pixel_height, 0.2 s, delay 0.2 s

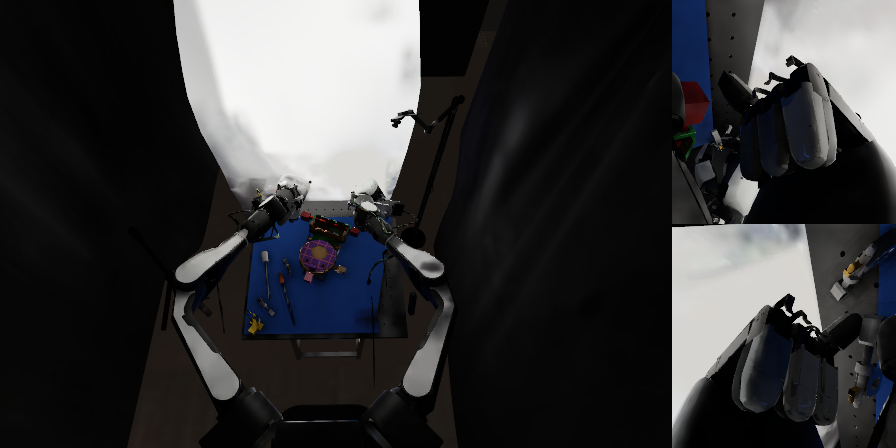R 123 1165 771, -18 98 0, 1 0 -100, 11, tips 47 92 64, 49 54 69, 27 75 4, 40 74 -11, 54 71 -26. L -131 1111 742, 41 90 -15, 30 2 95, 31, tips 29 -104 72, 28 -49 74, 13 -73 13, 26 -76 -3, 41 -77 -15. Camera 1206, 0 85 53, 100 0 0

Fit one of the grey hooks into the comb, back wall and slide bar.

R372212044501500501489 L296211095500500500505t500500500i500500500m500500500
